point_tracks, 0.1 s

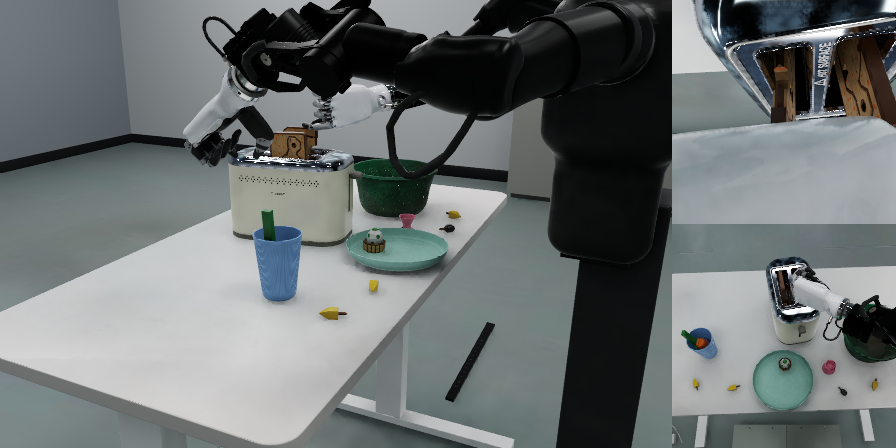R -56 -210 1340, -74 47 49, -44 22 -87, 34, tips -45 119 185, -47 173 203, -49 123 148, -68 130 137, -88 137 128. L -136 -106 960, 33 44 83, -91 -9 41, 31, tips 36 111 189, 39 178 200, 43 125 148, 65 130 141, 85 134 133. Camera 403, 0 -95 -31
0: (352.2, 92.1, 1.281)
1: (315.6, 123.4, 1.363)
2: (303.6, 125.6, 1.316)
3: (-0.045, 0.119, 0.185)
4: (-0.047, 0.173, 0.203)
5: (-0.049, 0.123, 0.148)
6: (-0.068, 0.130, 0.137)
7: (-0.088, 0.137, 0.128)
10: (206.4, 106.2, 0.860)
11: (231.9, 153.0, 0.970)
12: (260.4, 154.3, 0.949)
13: (0.036, 0.111, 0.189)
14: (0.039, 0.178, 0.200)
15: (0.043, 0.125, 0.148)
16: (0.065, 0.130, 0.141)
17: (0.085, 0.134, 0.133)

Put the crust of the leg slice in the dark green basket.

0: (349.2, 96.2, 1.285)
1: (312.8, 127.5, 1.366)
2: (301.2, 129.7, 1.321)
10: (206.4, 106.2, 0.860)
11: (230.4, 153.0, 0.971)
12: (262.1, 154.4, 0.948)
13: (0.036, 0.112, 0.189)
